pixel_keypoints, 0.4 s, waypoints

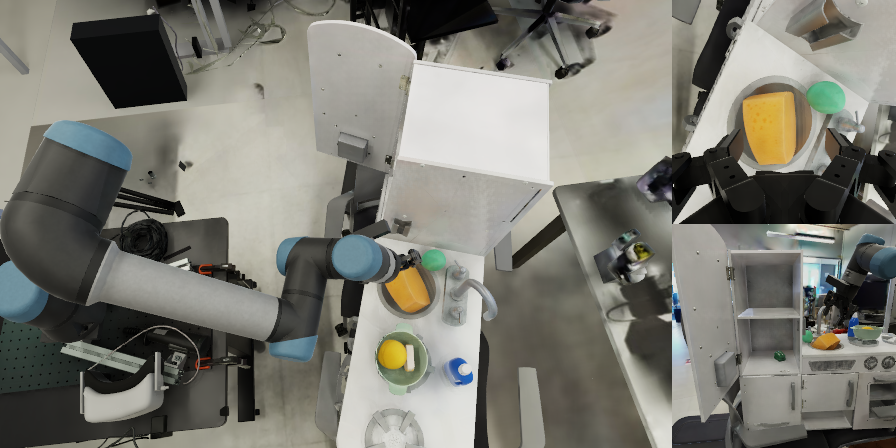R 137 105 957, 37 17 91, 88 -40 -28, 74. Camera 1133, 0 -41 -91

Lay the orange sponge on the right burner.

R548581540545604529577581539
